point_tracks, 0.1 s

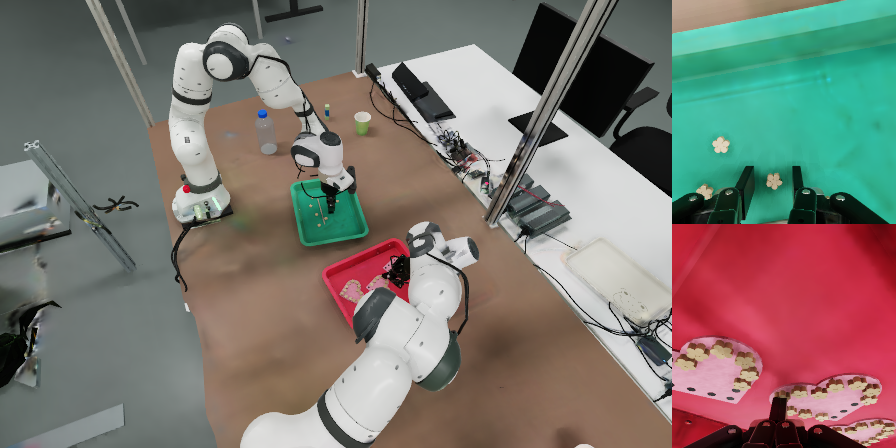R 174 182 1339, -62 32 72, -27 77 -58, 0. L -20 -66 1540, 0 61 79, 5 79 -61, 33. Camera 1196, 0 -61 -79
0: (412.1, 267.7, 1.253)
1: (386.5, 273.6, 1.345)
2: (385.4, 278.5, 1.334)
10: (330.6, 186.9, 1.445)
11: (331.2, 212.6, 1.524)
12: (330.6, 202.5, 1.556)

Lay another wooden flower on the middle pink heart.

0: (411.7, 268.9, 1.255)
1: (386.2, 275.1, 1.346)
2: (385.1, 280.1, 1.334)
10: (330.0, 186.6, 1.442)
11: (330.5, 209.1, 1.532)
12: (330.3, 205.2, 1.544)
